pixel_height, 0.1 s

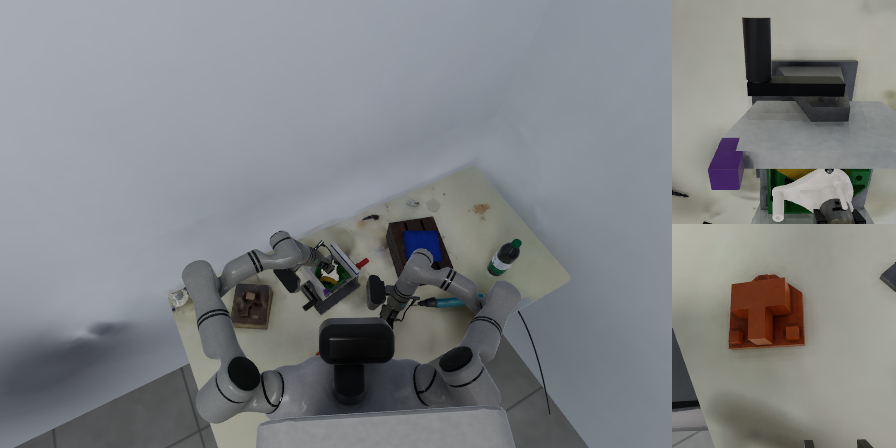R 167 1194 389, -21 96 -21, -1 21 98, 40. L -5 1128 575, 35 89 31, -62 -3 78, 24. Camera 1287, 1 84 54, 100 -2 0

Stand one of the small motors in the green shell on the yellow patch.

R382326093500500500501 L328265153500500499476
